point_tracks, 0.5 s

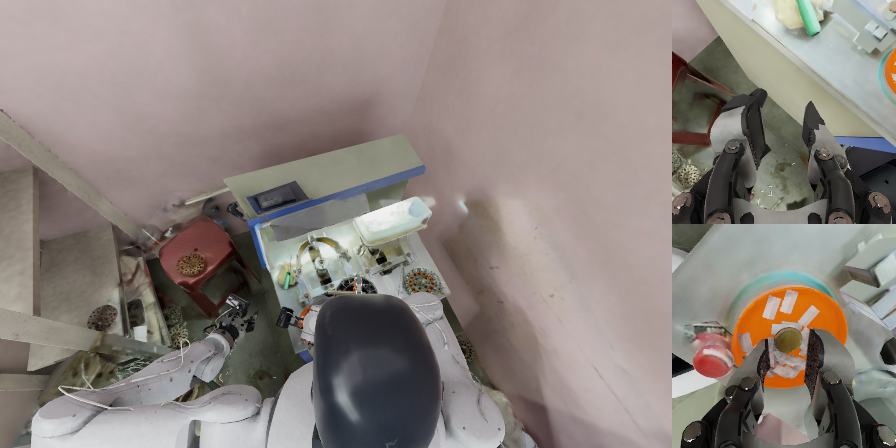R -95 369 1117, -17 27 95, 28 -91 31, 31. L -301 313 1057, 33 -33 89, 90 38 -19, 28. Camera 1184, 2 -48 -88
0: (314.3, 322.5, 1.004)
1: (309.0, 327.6, 1.110)
2: (313.1, 314.2, 1.125)
10: (231.1, 332.8, 0.950)
11: (258.1, 313.9, 1.052)
12: (246.9, 308.1, 1.061)

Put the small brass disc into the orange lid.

0: (321.8, 332.5, 0.937)
1: (315.5, 340.2, 1.038)
2: (319.4, 325.7, 1.057)
10: (231.0, 332.8, 0.950)
11: (258.1, 313.8, 1.052)
12: (247.0, 308.1, 1.061)
